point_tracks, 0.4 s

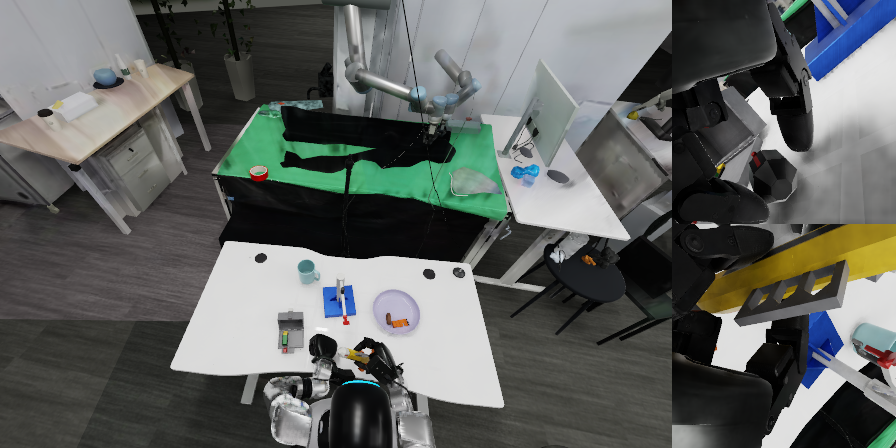R 69 440 965, -92 21 33, 0 -85 53, 27, tips -9 67 131, -8 104 129, -48 45 62. L -63 486 1097, -48 43 76, -46 62 -64, 39, tips 4 -63 132, 5 -109 131, -40 -46 63. Camera 1163, 2 -66 -75
0: (392.2, 354.4, 0.925)
1: (356.9, 364.2, 0.952)
2: (356.4, 348.8, 0.977)
3: (-0.009, 0.067, 0.131)
4: (-0.008, 0.104, 0.129)
5: (-0.048, 0.045, 0.062)
10: (334.5, 349.2, 1.005)
11: (315.4, 359.8, 1.078)
12: (323.1, 345.7, 1.116)
13: (0.004, -0.063, 0.132)
14: (0.005, -0.109, 0.131)
15: (-0.040, -0.046, 0.063)

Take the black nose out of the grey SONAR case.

0: (392.2, 354.3, 0.925)
1: (356.7, 359.7, 0.959)
2: (356.5, 353.1, 0.970)
10: (334.4, 349.1, 1.003)
11: (314.9, 360.3, 1.074)
12: (323.5, 344.5, 1.116)
13: (0.005, -0.064, 0.132)
